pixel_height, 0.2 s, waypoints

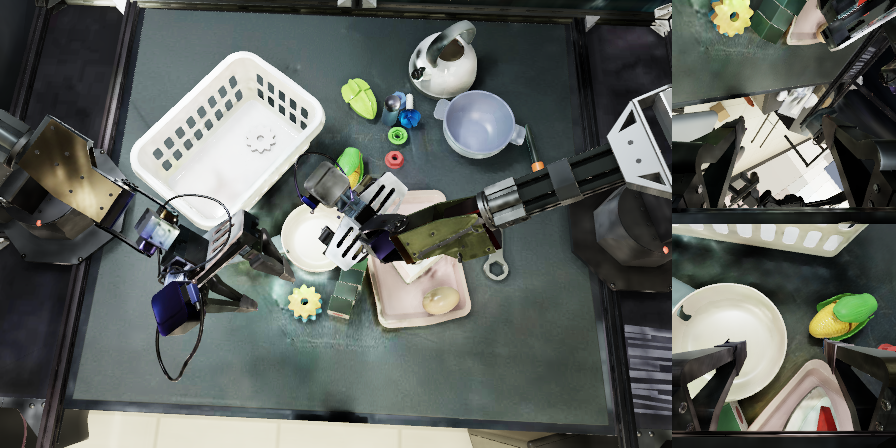R 11 788 279, -36 81 47, 61 -17 77, 64. L -85 670 130, 71 63 -31, 70 -58 40, 64. Camera 848, 0 95 31, 100 0 0

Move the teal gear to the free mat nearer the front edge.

L272302174516512502500
